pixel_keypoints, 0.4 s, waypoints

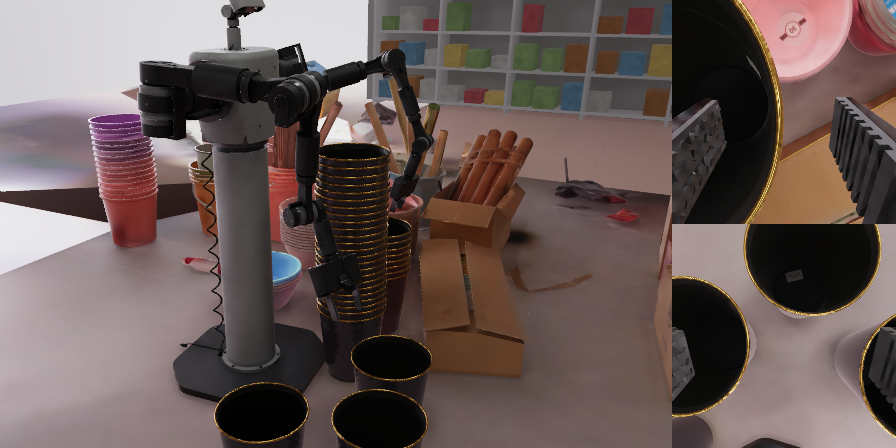R 29 232 1589, 28 96 1, -74 23 -63, 80. L 247 -68 2419, -27 83 50, 58 -27 76, 47. Camera 1252, 0 -94 -34

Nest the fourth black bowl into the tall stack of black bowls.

R498565500525619502496639498 L568453507563487504557492509
